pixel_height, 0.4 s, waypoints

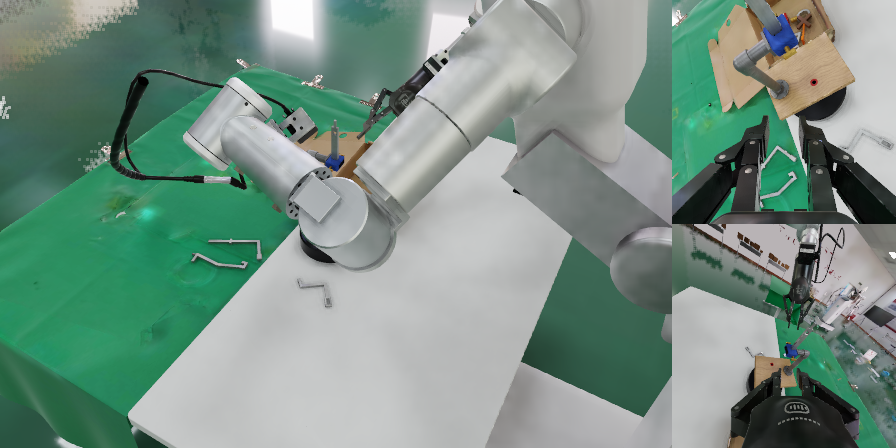R 71 772 1095, -73 56 -40, -68 -47 57, 31. L -81 773 957, 21 77 60, 59 40 -71, 29. Camera 1033, 0 68 73, 100 0 0

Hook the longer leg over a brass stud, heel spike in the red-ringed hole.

R368140261500500500499 L271202211487527541500
